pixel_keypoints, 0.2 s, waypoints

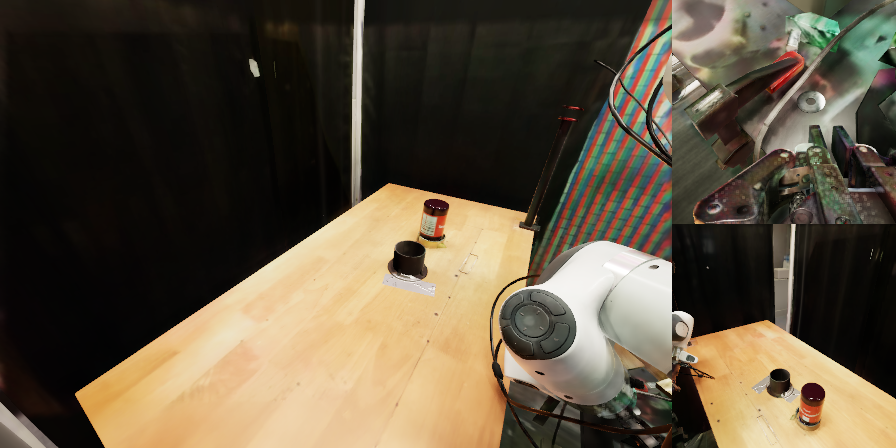R 439 287 428, 71 55 45, 16 49 -86, 13. Camera 472, -1 -87 -49

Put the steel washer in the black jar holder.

R757733536779755505794778525
